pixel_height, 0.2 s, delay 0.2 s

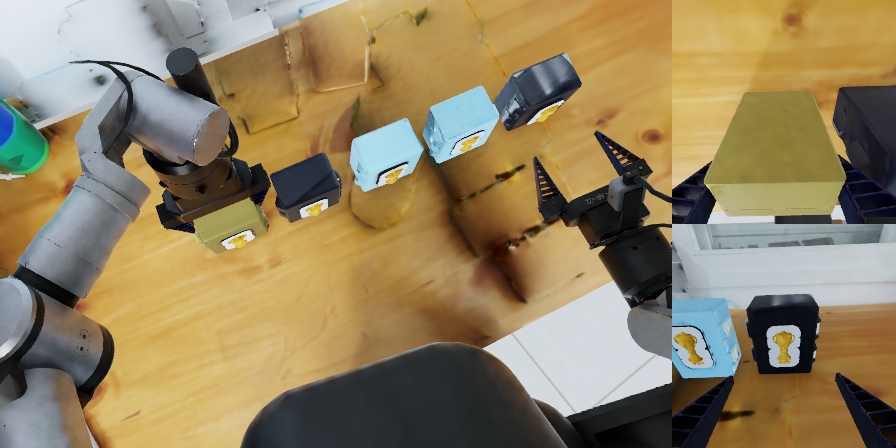R 351 940 287, -39 17 91, 92 0 39, 103. L -160 929 181, 7 99 -16, 92 0 39, 89. Camera 1016, 0 98 18, 100 0 0

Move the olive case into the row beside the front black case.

R569150075500500500501 L227217082500500500482
